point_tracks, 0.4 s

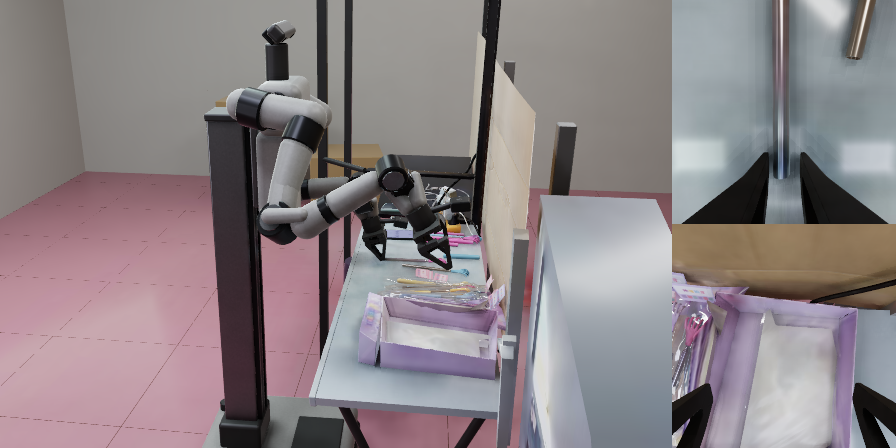R 246 72 1516, 55 80 24, -11 35 -93, 89. L 141 98 2098, 31 91 29, -12 34 -93, 19. Base. Camera 828, 0 -94 -34
0: (418.4, 213.1, 1.487)
1: (445.2, 247.0, 1.567)
2: (447.5, 266.3, 1.465)
10: (370.4, 220.6, 2.063)
11: (381.4, 258.3, 2.080)
12: (382.1, 253.4, 2.116)
base: (0.000, 0.000, 0.000)

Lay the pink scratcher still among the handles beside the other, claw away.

0: (418.4, 213.0, 1.487)
1: (445.3, 247.0, 1.566)
2: (447.5, 266.3, 1.465)
10: (369.3, 215.3, 2.053)
11: (380.0, 253.4, 2.068)
12: (380.8, 248.8, 2.105)
